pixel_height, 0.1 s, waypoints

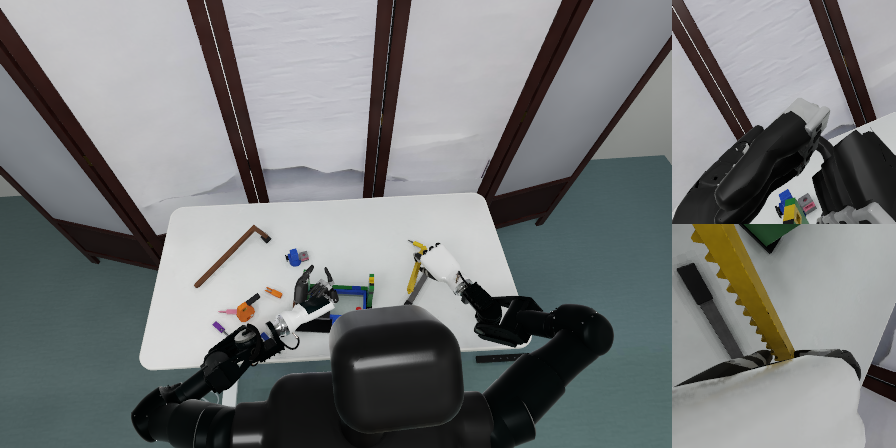R 236 1041 576, -39 86 34, -46 -50 73, 18, tips -18 141 185, -14 178 188, -25 143 149, -46 148 144, -68 151 138. L -52 930 504, 1 -13 99, 91 42 5, 29, tips 44 115 189, 45 184 194, 49 130 148, 69 134 140, 89 138 129. Camera 1182, -1 82 57, 100 1 0

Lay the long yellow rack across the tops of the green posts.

R402263170490505539482t500501500 L345273286515512505496t500500500i500500500m500500500
